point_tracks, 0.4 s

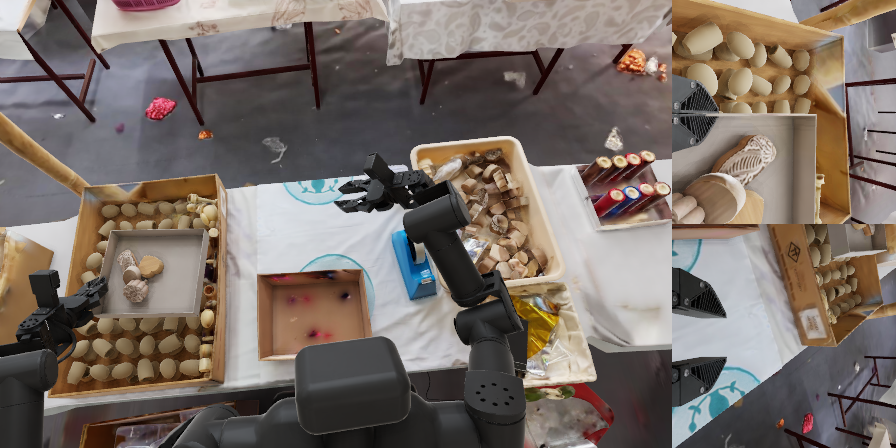R 16 -76 1081, -75 5 66, 30 -87 40, 37. L -598 149 1034, 0 -37 93, 100 -2 -1, 2. Camera 1185, -2 -41 -91
0: (378.8, 191.2, 1.001)
1: (338.9, 204.8, 1.070)
2: (345.2, 186.7, 1.092)
10: (73.6, 308.9, 0.922)
11: (106.4, 282.3, 1.034)
12: (97.8, 282.5, 1.034)

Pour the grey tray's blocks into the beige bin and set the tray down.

0: (378.8, 191.2, 1.001)
1: (338.9, 204.9, 1.069)
2: (345.3, 186.6, 1.092)
10: (72.9, 307.3, 0.919)
11: (105.6, 280.1, 1.029)
12: (97.8, 280.2, 1.029)
